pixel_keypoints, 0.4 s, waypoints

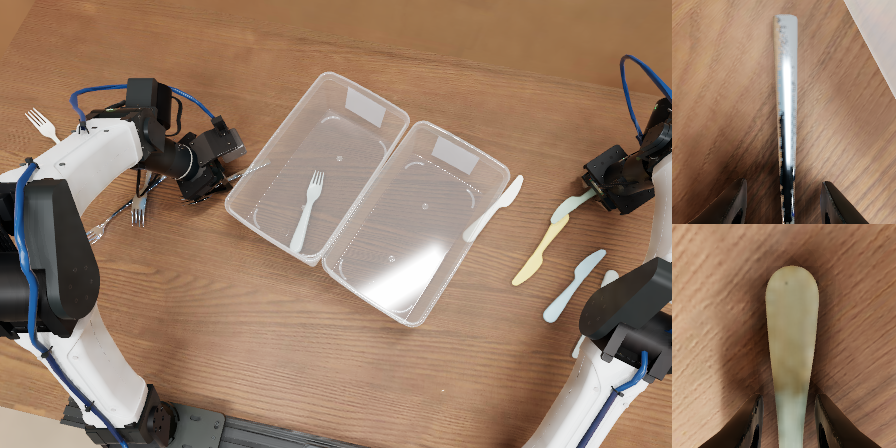R 473 -61 788, 7 15 99, 55 82 -17, 27. L -210 -83 793, 41 16 90, 47 81 -35, 38. Camera 748, 0 -30 -95

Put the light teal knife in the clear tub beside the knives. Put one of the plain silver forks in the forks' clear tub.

R790430512742439511761473510 L344410512397459508384420511
